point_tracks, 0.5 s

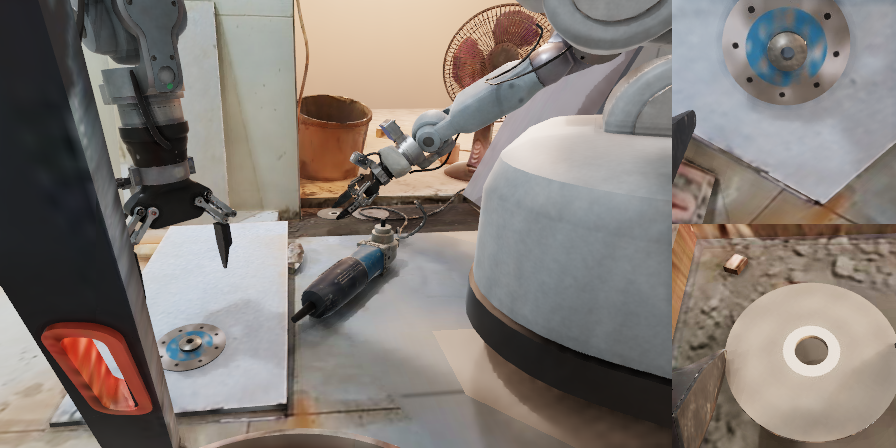R 1 -29 1017, -76 64 12, -14 -34 93, 80. L -180 70 509, 7 94 34, 73 -28 63, 101. Camera 379, 0 -94 -34
0: (374.7, 179.6, 1.002)
1: (339.4, 218.8, 0.971)
2: (333.8, 205.8, 1.063)
10: (167.1, 186.1, 0.469)
11: (231.5, 265.3, 0.547)
12: (136.3, 302.0, 0.471)

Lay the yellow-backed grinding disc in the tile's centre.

0: (354.8, 167.3, 0.956)
1: (316.4, 207.0, 0.927)
2: (312.6, 195.1, 1.013)
10: (167.1, 186.1, 0.469)
11: (231.8, 265.2, 0.547)
12: (136.0, 302.2, 0.471)
